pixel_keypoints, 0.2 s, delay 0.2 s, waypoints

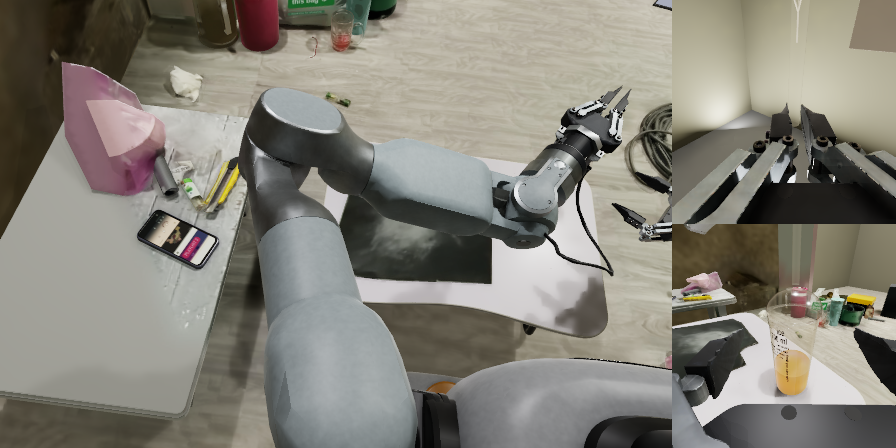R 543 -67 909, -74 -59 33, 68 -64 37, 92. L 466 -215 784, 68 -68 29, -74 -62 28, 10. Camera 923, 5 -46 -88

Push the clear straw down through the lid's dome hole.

R848503500773475500800420500 L735394544766321541779332544
